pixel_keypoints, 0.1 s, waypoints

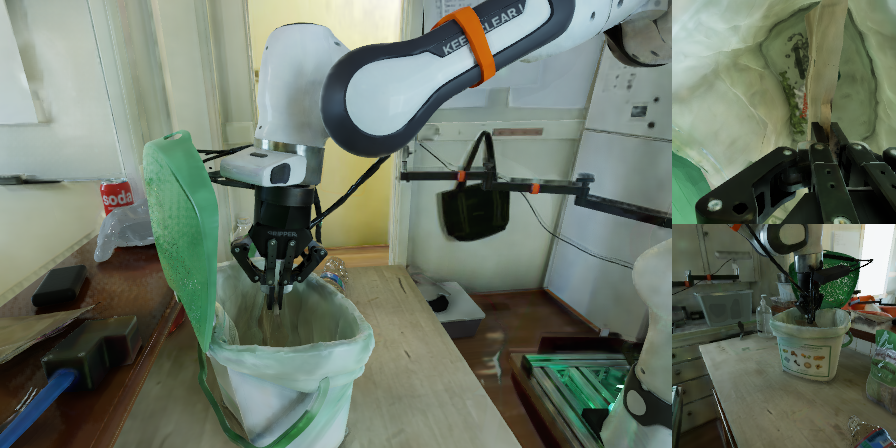R -87 106 501, -14 96 26, 95 6 30, 9. Camera 485, -1 -94 -35

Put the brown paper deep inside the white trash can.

R445523514427642510441642505
